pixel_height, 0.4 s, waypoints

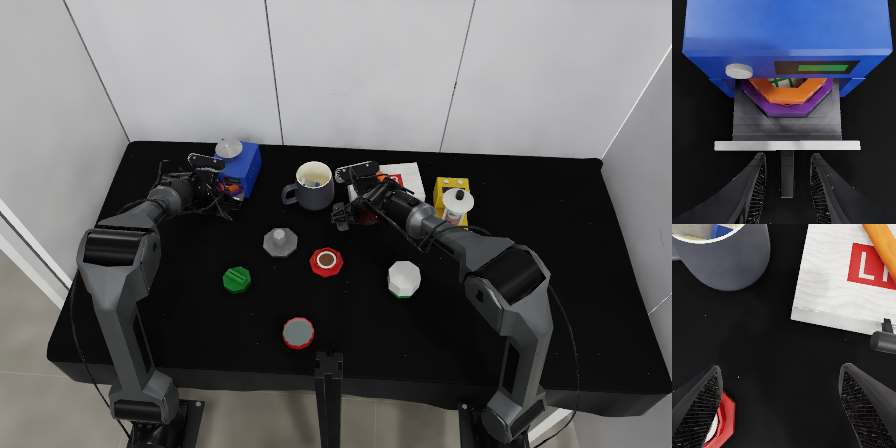R 48 860 643, -17 84 52, 95 0 30, 73. L -265 928 715, 10 87 49, 98 0 -20, 27. Camera 961, 0 81 58, 100 0 0

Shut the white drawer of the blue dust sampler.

R359212101500500500501 L226193029501500500499
